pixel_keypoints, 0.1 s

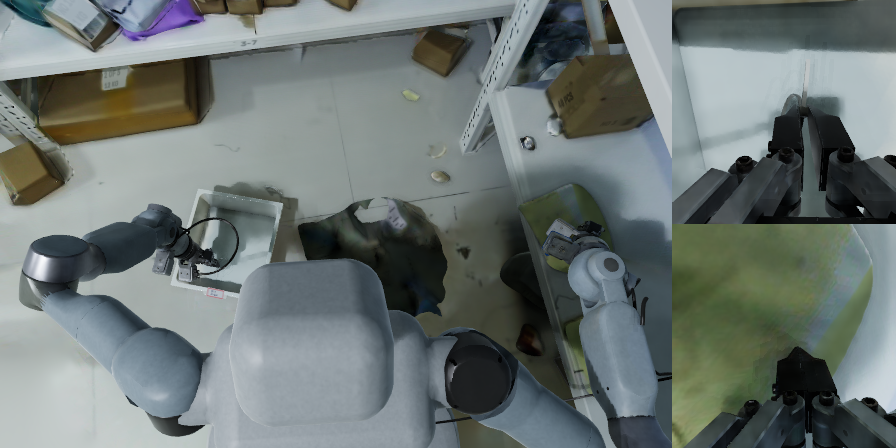R 563 9 1249, 31 -28 91, 36 -85 -39, 0. L -341 119 1552, 33 35 88, -93 -6 37, 7. Camera 1554, -1 -32 -95

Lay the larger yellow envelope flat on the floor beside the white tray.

R730532505722513506727502506 L358543500379561499385562501
